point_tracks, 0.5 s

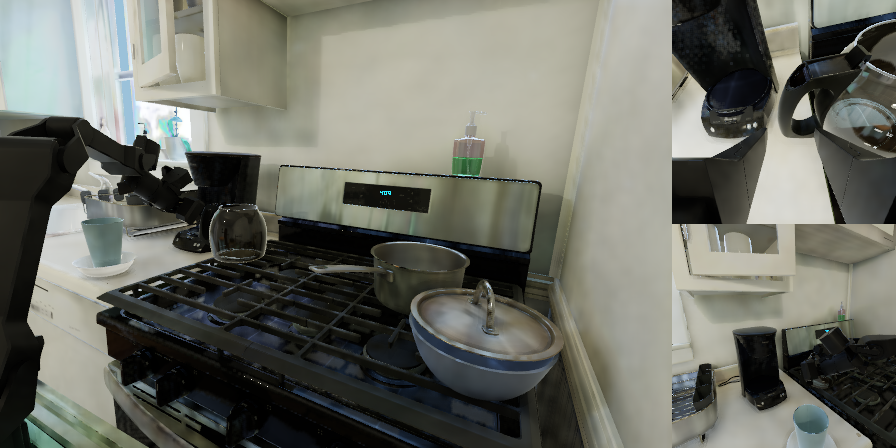R -392 -24 879, 30 42 86, 85 30 -44, 43. Camera 319, 4 -98 -21
0: (156.7, 192.8, 0.776)
1: (183.4, 211.6, 0.893)
2: (198.5, 218.4, 0.865)

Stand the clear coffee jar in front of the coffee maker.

0: (163.9, 194.5, 0.805)
1: (189.4, 214.8, 0.919)
2: (203.1, 221.7, 0.889)
